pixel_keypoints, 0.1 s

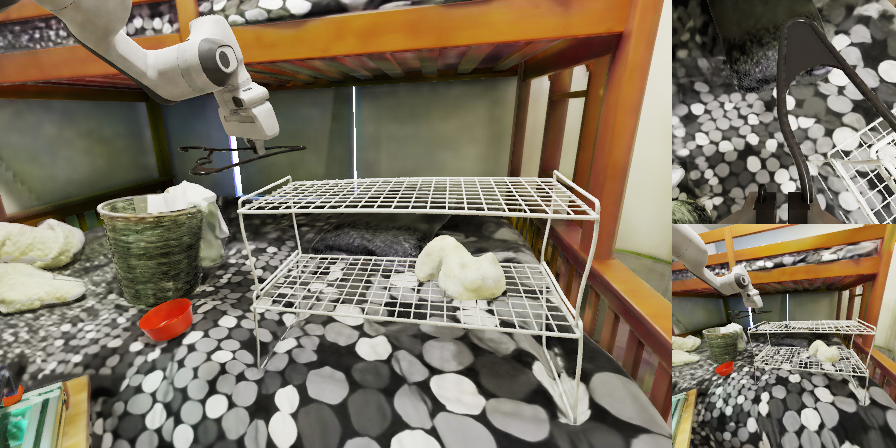R -191 -182 864, 26 83 50, 67 22 -71, 6. Camera 491, -4 -95 -30

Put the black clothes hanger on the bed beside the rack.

R388352531406420527409421534
